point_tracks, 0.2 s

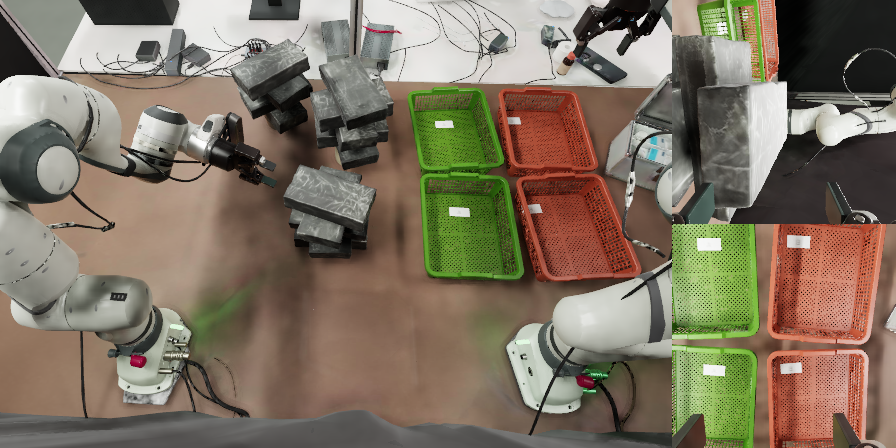R 574 -373 833, 5 50 87, 100 -5 -2, 88. L -161 -125 989, 92 39 -3, 14 -39 -91, 79. Camera 1095, -1 -44 -90
0: (632.3, -1.4, 0.729)
1: (572.8, 55.5, 0.834)
2: (622.9, 52.4, 0.831)
10: (232.1, 158.2, 0.992)
11: (274.0, 165.9, 0.943)
12: (274.4, 185.1, 1.034)

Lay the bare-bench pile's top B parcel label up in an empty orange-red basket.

10: (239.5, 167.6, 1.025)
11: (278.8, 172.9, 0.968)
12: (281.5, 192.1, 1.058)
